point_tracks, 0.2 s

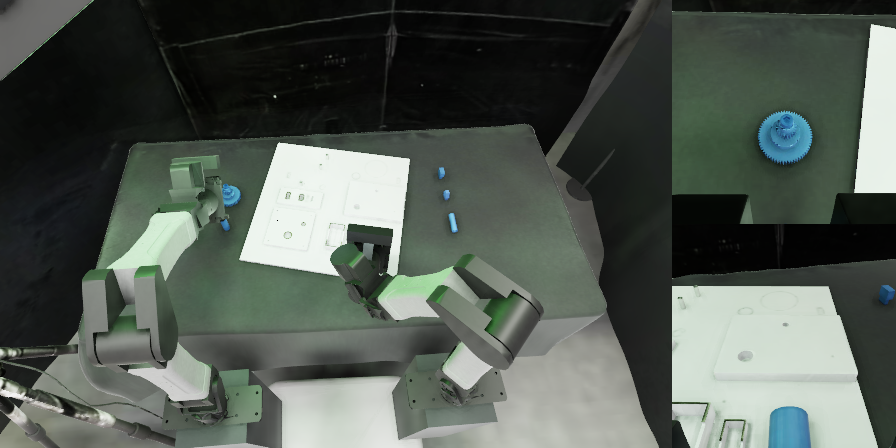R 80 55 961, 15 -61 77, 99 12 -10, 44. L -284 -28 965, -3 -25 97, 100 -7 2, 10. Camera 889, -2 -51 -86
0: (364.2, 283.4, 0.868)
1: (355.9, 245.3, 0.964)
2: (382.5, 248.8, 0.958)
10: (204.1, 224.9, 0.849)
11: (224.5, 211.9, 0.965)
12: (212.0, 212.8, 0.964)

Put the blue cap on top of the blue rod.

0: (365.2, 284.4, 0.877)
1: (356.9, 246.1, 0.972)
2: (383.5, 249.6, 0.966)
10: (206.5, 227.5, 0.857)
11: (225.0, 214.7, 0.974)
12: (215.5, 215.4, 0.973)
